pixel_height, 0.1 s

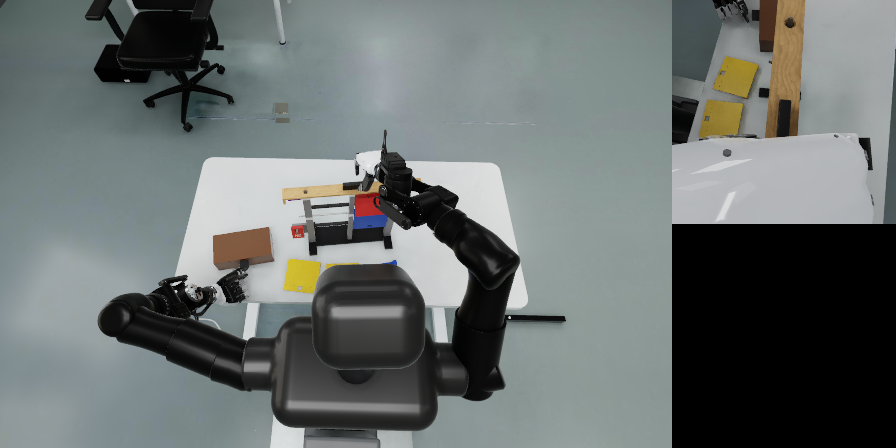R 58 832 579, -50 87 -1, -16 -8 98, 38, tips -53 107 197, -55 181 186, -64 128 153, -84 130 144, -104 131 134. L -305 1147 429, 44 18 88, -23 97 -9, 42, tips 39 120 193, 43 186 194, 56 130 159, 76 134 150, 96 137 141. Camera 1190, -1 88 47, 100 1 0

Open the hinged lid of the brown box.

R359181358500500500499t500500500 L247271043500500500497t500500500i500500500
